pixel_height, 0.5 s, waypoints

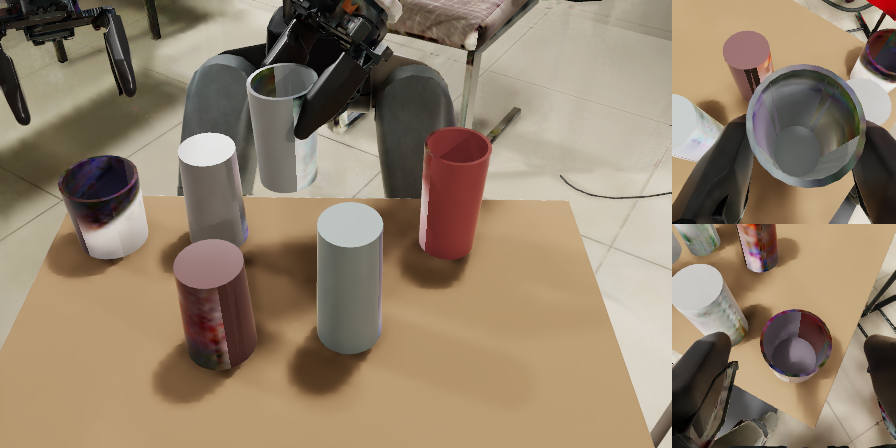R -224 317 528, 32 63 -70, -91 0 -41, 74. L -40 291 481, -60 65 -46, -61 0 79, 51. Camera 374, 0 66 76, 100 1 0

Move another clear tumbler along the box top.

R074099057500500500501 L277147030500514500460
